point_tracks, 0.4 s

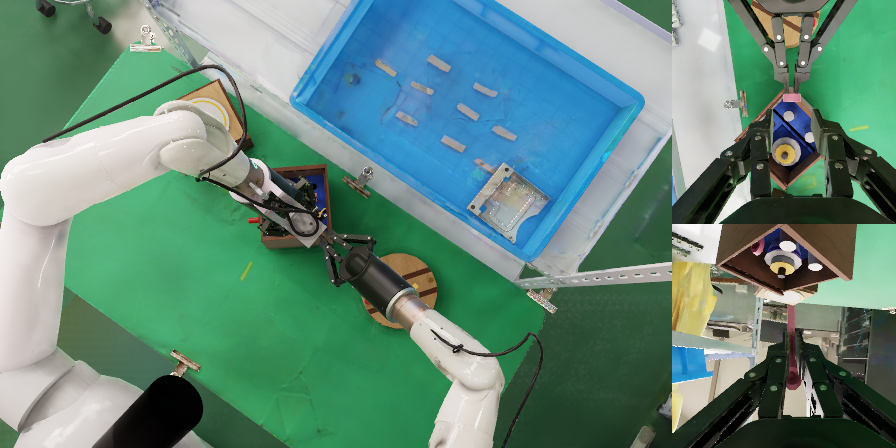R -25 21 1288, -59 -50 63, -65 76 1, 6. L -55 -5 1223, 33 26 91, -65 76 2, 36. Camera 1539, 0 -16 -99
0: (360.7, 268.1, 1.212)
1: (327.5, 229.5, 1.288)
2: (318.8, 239.6, 1.288)
10: (280.0, 202.6, 1.114)
11: (296.6, 232.6, 1.224)
12: (316.0, 209.8, 1.223)

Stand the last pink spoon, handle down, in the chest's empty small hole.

0: (360.8, 268.1, 1.212)
1: (326.6, 230.7, 1.288)
2: (319.9, 238.5, 1.288)
10: (285.3, 207.1, 1.137)
11: (300.4, 235.8, 1.247)
12: (319.7, 213.3, 1.246)
